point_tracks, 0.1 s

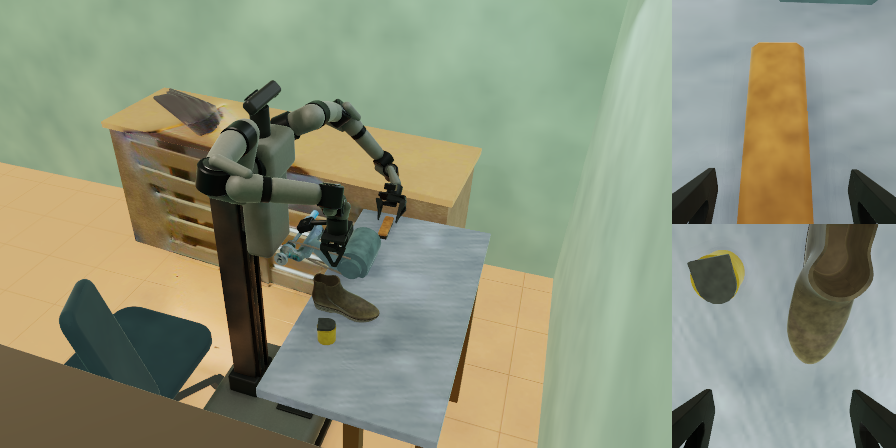R 3 90 1648, 0 83 56, 25 -54 80, 65. L 191 -20 2192, -25 91 -32, -95 -17 26, 64. Camera 1250, 0 -83 -56
0: (337.1, 220.4, 1.580)
1: (333.2, 265.3, 1.614)
2: (340.9, 247.3, 1.682)
10: (394.7, 189.6, 2.231)
11: (376.7, 216.6, 2.203)
12: (398.7, 220.4, 2.182)

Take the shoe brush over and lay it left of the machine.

0: (337.0, 220.4, 1.580)
1: (333.2, 265.4, 1.613)
2: (341.0, 247.2, 1.682)
10: (396.8, 176.9, 2.214)
11: (378.7, 204.1, 2.186)
12: (401.0, 207.8, 2.165)
